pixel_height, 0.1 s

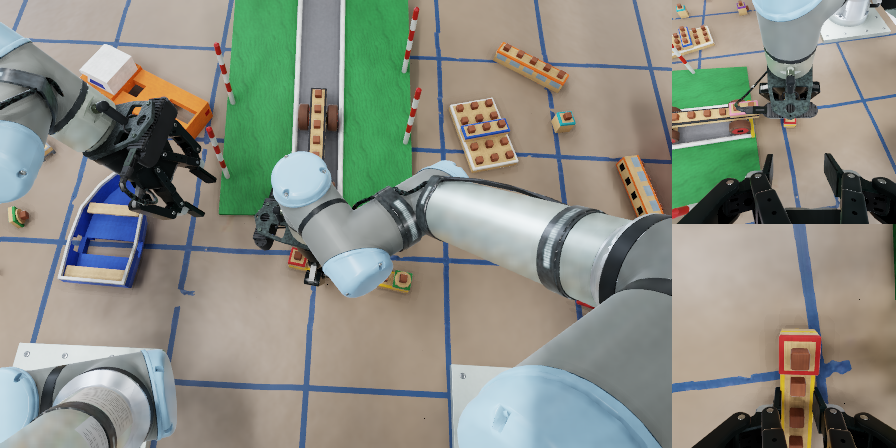R -9 880 292, 9 99 -4, 22 2 98, 32. L -189 673 330, 55 82 -12, -22 0 -98, 55. Camera 900, 1 92 39, 100 -1 0

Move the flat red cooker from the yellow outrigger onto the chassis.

R326265018500500500473 L203195226500500500501
